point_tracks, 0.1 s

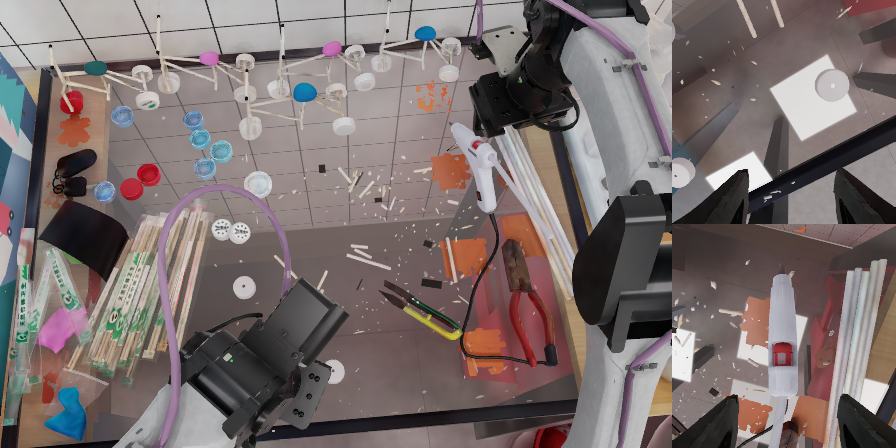R 209 -130 825, -14 26 95, 94 -27 21, 51. L -57 174 734, 8 19 98, 91 39 -15, 44. Camera 853, 0 -38 -93
0: (539.8, 77.8, 0.710)
1: (474.2, 129.4, 0.817)
2: (522.8, 116.3, 0.832)
10: (266.8, 380.5, 0.617)
11: (311.7, 387.6, 0.730)
12: (261.9, 363.7, 0.739)

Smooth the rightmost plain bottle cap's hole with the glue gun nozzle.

done
